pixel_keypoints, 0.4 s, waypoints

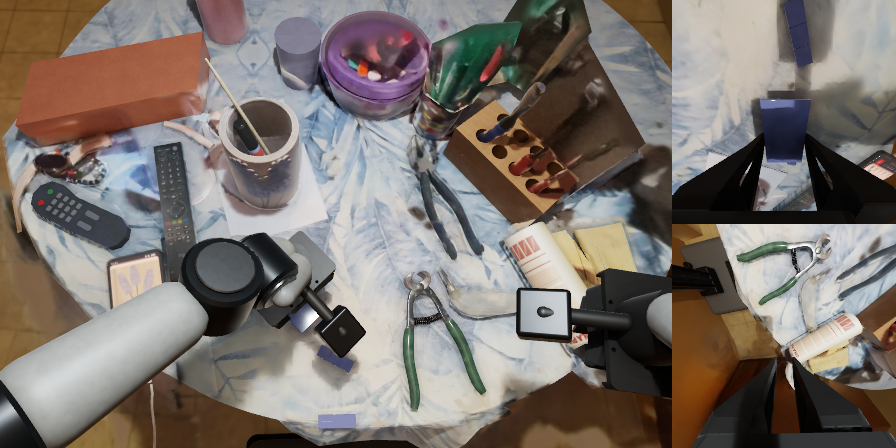R 257 121 463, -5 34 94, 15 -93 35, 19. L -61 93 605, -6 36 93, -71 64 -29, 48. Camera 638, 5 -35 -94

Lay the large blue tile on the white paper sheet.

R834652500748707499747644502 L448558497436618501469572496
